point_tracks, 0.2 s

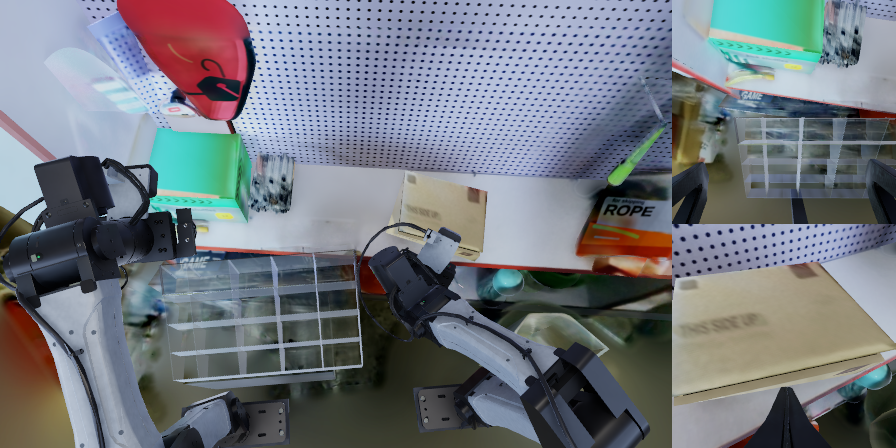R 202 53 844, 43 -49 76, 87 43 -22, 0. L -274 14 637, -3 -7 100, 99 -11 2, 98. Camera 1300, -2 -41 -91
0: (418.5, 284.7, 0.752)
1: (430.2, 247.6, 0.846)
2: (439.2, 251.9, 0.842)
10: (120.5, 241.9, 0.518)
11: (197.2, 229.2, 0.638)
12: (120.7, 237.3, 0.636)

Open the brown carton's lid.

0: (415.5, 287.1, 0.792)
1: (426.9, 251.6, 0.886)
2: (435.5, 255.8, 0.881)
